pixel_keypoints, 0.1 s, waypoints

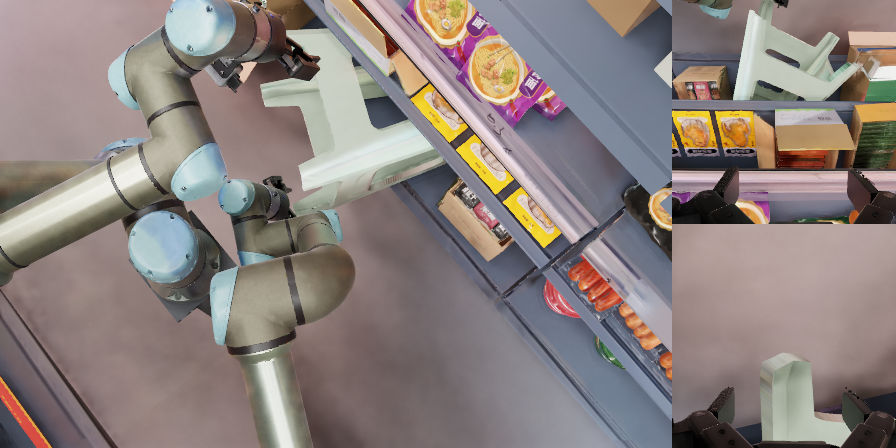R -97 -37 2009, 35 5 93, -37 -91 19, 87. L -63 -287 1316, 36 -14 92, -65 -75 14, 88. Camera 1655, 0 -20 -98

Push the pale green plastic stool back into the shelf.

R441471505470509505453445505
